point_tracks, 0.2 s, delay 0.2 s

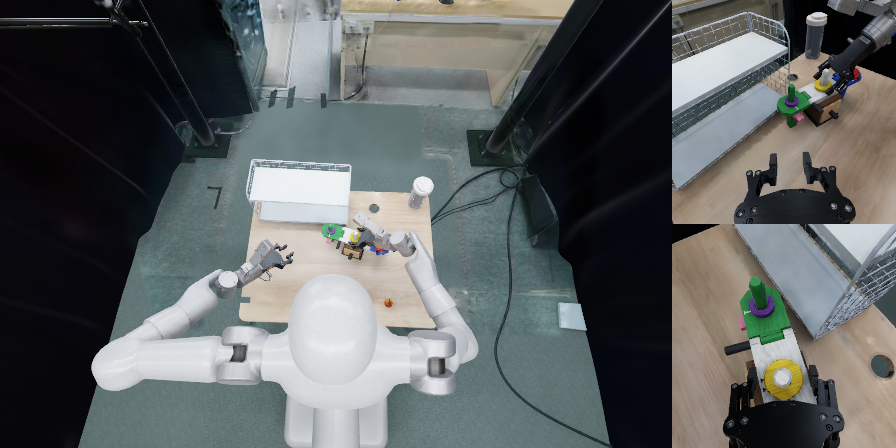R 81 51 1374, -58 -7 81, 54 -78 32, 63. L -181 101 1257, 65 -38 66, 68 67 -28, 31. Camera 1415, -1 -38 -92
0: (376.6, 240.0, 1.277)
1: (350.9, 244.9, 1.361)
2: (361.6, 228.5, 1.387)
10: (260.8, 266.7, 1.178)
11: (291.2, 256.5, 1.250)
12: (282.2, 246.7, 1.264)

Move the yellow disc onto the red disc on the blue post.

0: (376.4, 239.9, 1.278)
1: (354.8, 238.4, 1.372)
2: (357.4, 234.5, 1.378)
